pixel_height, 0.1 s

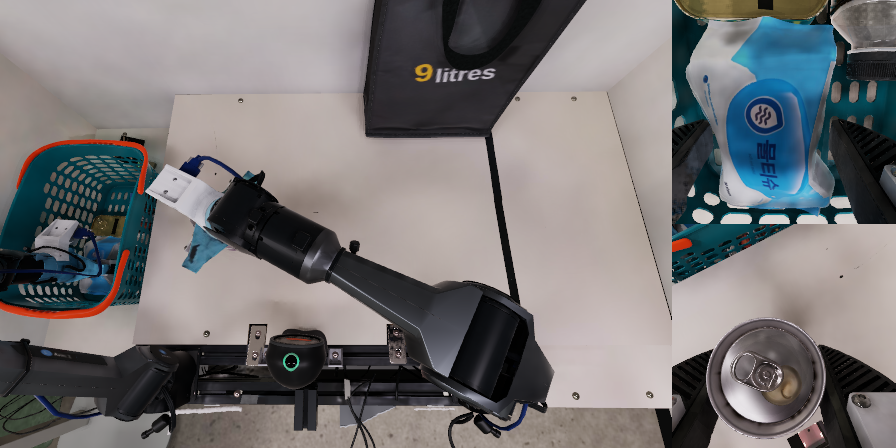R -213 522 164, -48 84 24, 47 1 88, 57. L -575 760 124, 0 98 18, 100 1 -7, 84. Camera 827, -1 96 29, 100 1 0

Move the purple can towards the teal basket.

R208223287500499498489 L107270048499498499489
